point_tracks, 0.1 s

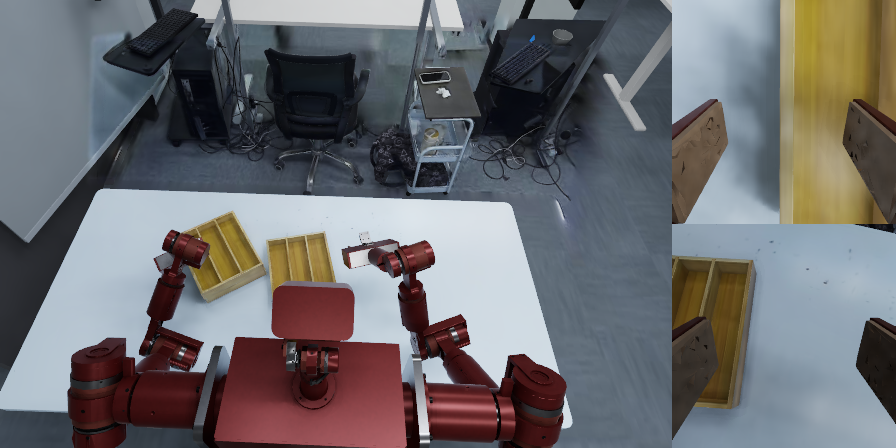R 74 70 1162, -18 -8 98, 97 -19 17, 60. L -471 127 1267, -20 30 93, 85 -42 31, 54. Camera 1217, 2 -57 -82
0: (372.4, 254.1, 1.045)
1: (348.1, 250.8, 1.156)
2: (374.2, 245.2, 1.169)
10: (181.8, 255.5, 1.155)
11: (199.3, 258.6, 1.278)
12: (176.6, 269.1, 1.255)

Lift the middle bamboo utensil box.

0: (372.4, 254.1, 1.044)
1: (348.2, 250.7, 1.155)
2: (374.1, 245.2, 1.169)
10: (183.6, 251.0, 1.116)
11: (202.2, 254.3, 1.241)
12: (177.2, 265.8, 1.216)
